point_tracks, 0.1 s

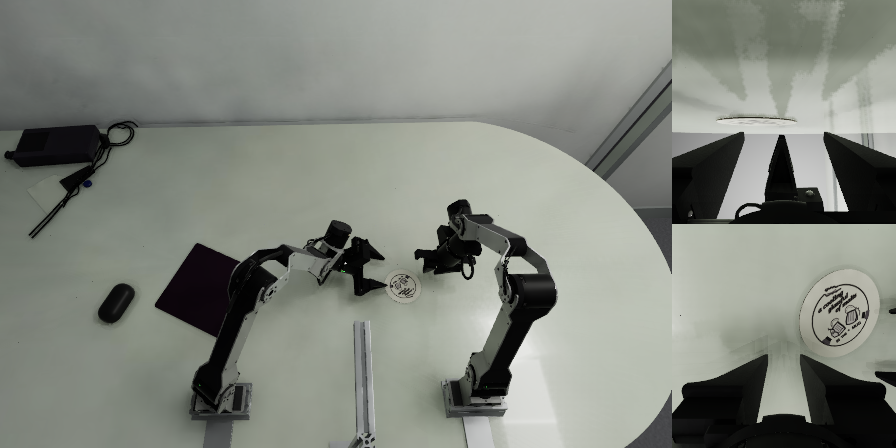R 260 128 1077, -28 51 82, -96 -14 -24, 31. L 127 131 1081, 85 26 46, -3 -84 54, 78. Camera 1004, 2 -54 -84
0: (453.4, 251.2, 0.979)
1: (439.0, 271.8, 1.083)
2: (422.2, 269.7, 1.071)
10: (345.5, 262.2, 1.026)
11: (380.4, 255.8, 1.107)
12: (383.8, 288.2, 1.054)

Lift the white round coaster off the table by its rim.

0: (452.7, 251.3, 0.981)
1: (438.4, 272.4, 1.084)
2: (422.0, 270.3, 1.073)
10: (346.9, 262.4, 1.026)
11: (382.2, 256.7, 1.106)
12: (385.0, 288.8, 1.053)
